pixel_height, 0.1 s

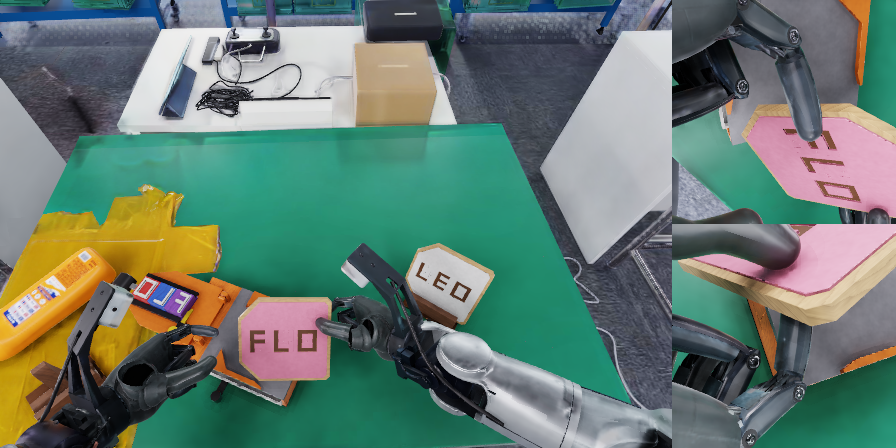R -22 567 233, -96 19 -18, -1 65 76, 9, tips 65 132 53, 53 120 138, 33 95 74, 11 104 76, -11 113 68. L -168 521 176, 97 2 24, 22 -42 -88, 39, tips 50 -125 94, 3 -141 151, -10 -96 73, -31 -98 75, -50 -97 68. Camera 734, 1 81 59, 100 -1 0

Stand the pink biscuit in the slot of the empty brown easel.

R317316184521490498499r500500500 L208346213500500500498i500500500m500500500
